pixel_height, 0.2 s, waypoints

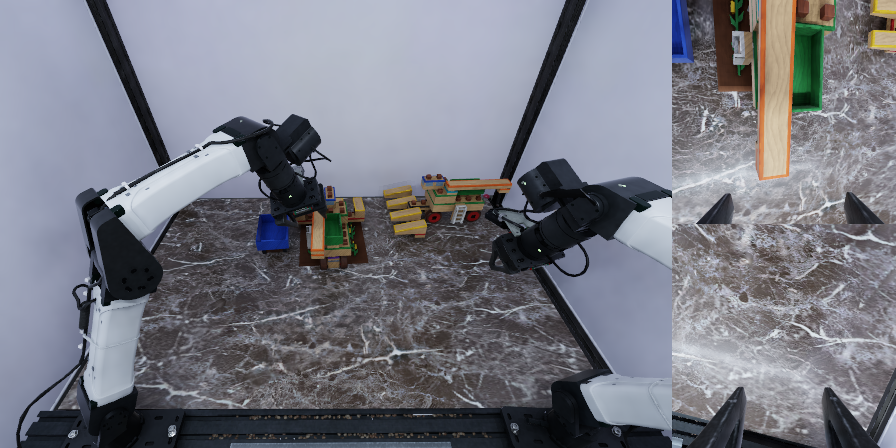R 330 462 419, -11 91 39, 96 0 28, 43. L -64 431 527, 29 91 30, 94 -32 7, 66. Camera 660, -1 65 76, 100 1 0

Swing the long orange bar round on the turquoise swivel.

R503263198500500500501 L310217231501501499501
